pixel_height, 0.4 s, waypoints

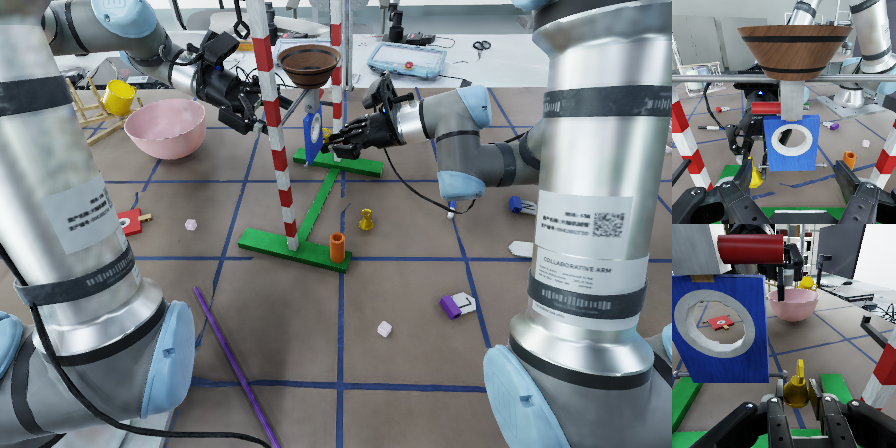R -24 455 662, -87 42 27, 30 0 96, 30. L -101 372 622, 90 34 -28, -30 0 -95, 88. Camera 579, -1 73 68, 100 2 0

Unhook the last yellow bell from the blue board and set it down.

R329143123500500500470 L286120206
